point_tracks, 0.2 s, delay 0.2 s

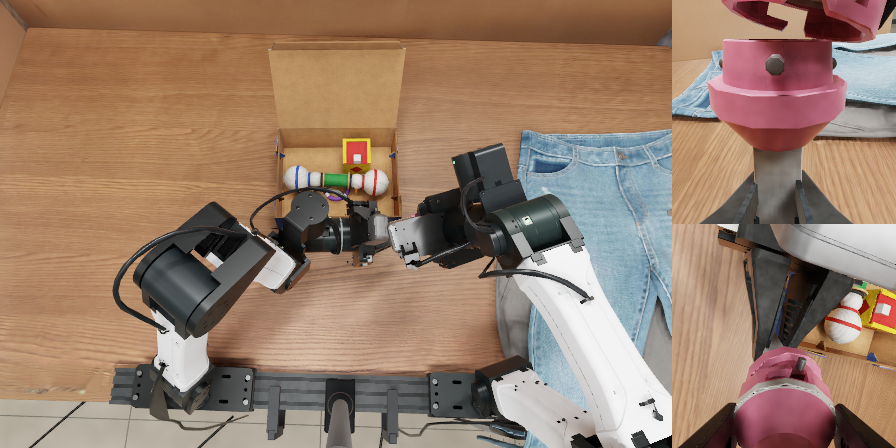R 137 6 748, -33 2 94, -26 -96 -7, 41. L 118 17 826, 99 -1 13, 4 97 -24, 16. Camera 910, 0 -33 -94
0: (472.1, 226.7, 0.635)
1: (430.6, 247.5, 0.750)
2: (420.7, 208.7, 0.746)
10: (335.4, 234.9, 0.810)
11: (406.8, 244.3, 0.822)
12: (405.2, 223.6, 0.830)

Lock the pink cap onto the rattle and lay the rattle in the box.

0: (471.9, 229.2, 0.642)
1: (429.3, 246.9, 0.757)
2: (421.1, 212.2, 0.753)
10: (335.0, 235.0, 0.810)
11: (406.0, 239.7, 0.824)
12: (405.1, 228.1, 0.829)
